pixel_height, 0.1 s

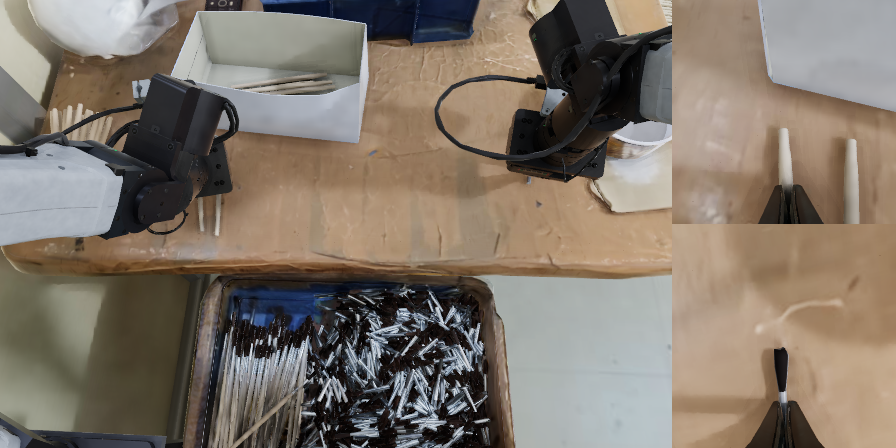R 242 538 307, 5 98 21, 98 0 -22, 4. L -197 538 320, -14 78 61, 98 3 18, 5. Camera 553, -2 92 39, 100 2 0

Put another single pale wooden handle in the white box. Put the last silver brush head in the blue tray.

R538145061508499501496 L185152065505506497495
